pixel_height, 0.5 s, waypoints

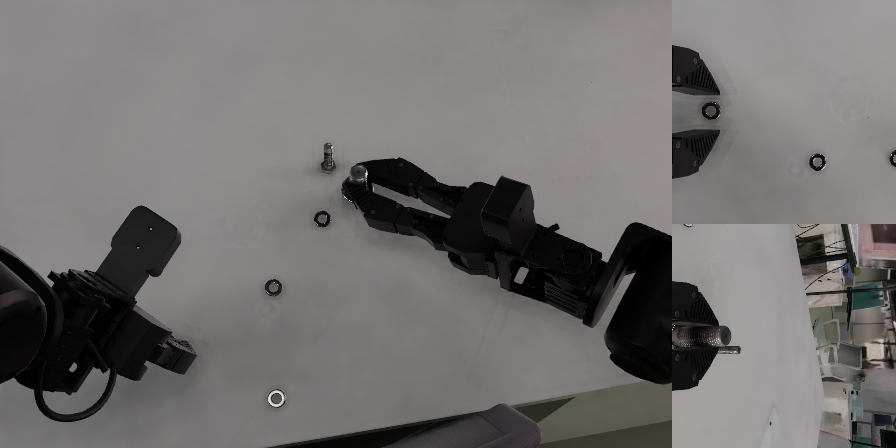R 30 980 393, -83 29 48, 50 0 87, 19. L -185 1003 221, 11 98 15, 82 0 -57, 34. Camera 1033, 0 94 33, 100 0 0

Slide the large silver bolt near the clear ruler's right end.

R456107054500532500481 L163341030500500500499
